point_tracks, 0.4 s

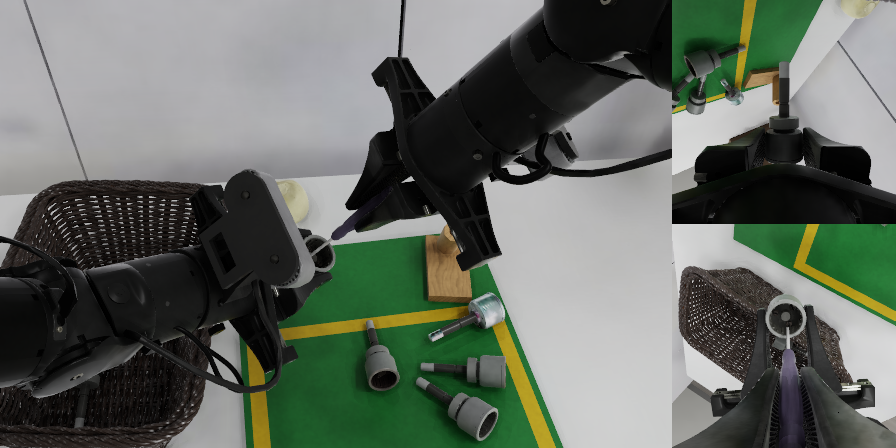R 26 -11 488, -54 43 73, 37 89 -25, 10. L -25 30 563, 62 -11 78, -43 -88 21, 32. Camera 583, 0 -71 -71
0: (489.7, 118.3, 0.401)
1: (363.7, 190.2, 0.492)
2: (380.1, 227.8, 0.484)
10: (190.7, 287.9, 0.470)
11: (292.0, 232.5, 0.568)
12: (318.4, 289.1, 0.557)

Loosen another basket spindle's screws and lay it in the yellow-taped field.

0: (486.6, 124.0, 0.404)
1: (365.3, 201.1, 0.494)
2: (376.1, 225.9, 0.489)
10: (190.7, 288.5, 0.470)
11: (300.0, 250.2, 0.565)
12: (310.0, 271.9, 0.561)
